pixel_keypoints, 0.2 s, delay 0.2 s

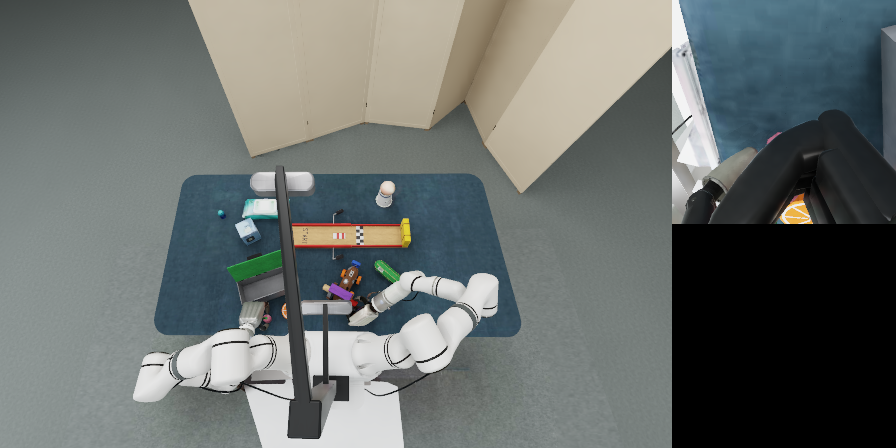R 70 308 1206, -13 -21 97, -42 90 14, 22, tips -17 96 117, -34 122 143, -32 80 87, -42 81 67, -56 83 55. L -269 369 1206, 36 48 80, -3 -85 52, 39, tips -3 92 123, 13 131 146, 18 80 84, 35 78 77, 50 82 63. Camera 1260, -2 -43 -90

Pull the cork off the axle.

R524641500519614501517622499t500500500i500500500 L412616467436618464431646459t500500499i500499500
